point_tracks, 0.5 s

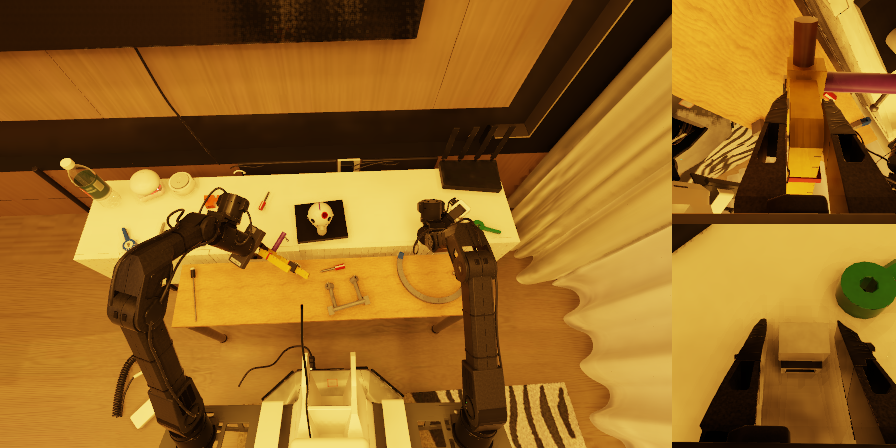R 394 -9 1072, 71 -23 66, 58 72 -37, 40. L -198 78 900, 37 30 88, 49 -87 9, 18. Camera 982, 0 -45 -89
0: (438.7, 230.3, 0.993)
1: (451.0, 214.7, 1.083)
2: (464.2, 228.0, 1.061)
10: (235.3, 241.6, 0.794)
11: (267.0, 246.5, 0.901)
12: (259.9, 258.7, 0.898)

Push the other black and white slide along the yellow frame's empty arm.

0: (439.5, 230.1, 0.996)
1: (456.0, 219.0, 1.079)
2: (460.4, 223.4, 1.072)
10: (235.3, 241.6, 0.794)
11: (265.3, 249.4, 0.900)
12: (261.6, 255.8, 0.899)
